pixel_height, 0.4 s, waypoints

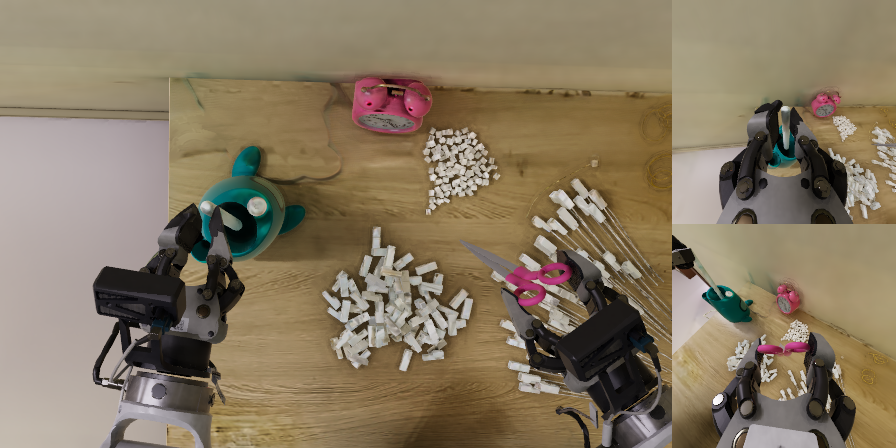R 260 730 -106, -50 46 74, 83 2 55, 61. L -55 736 -48, 18 28 94, 97 -18 -13, 9. Camera 949, 9 99 -7, 100 -9 0

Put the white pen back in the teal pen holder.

R534276219500500500459 L215223153498500500491
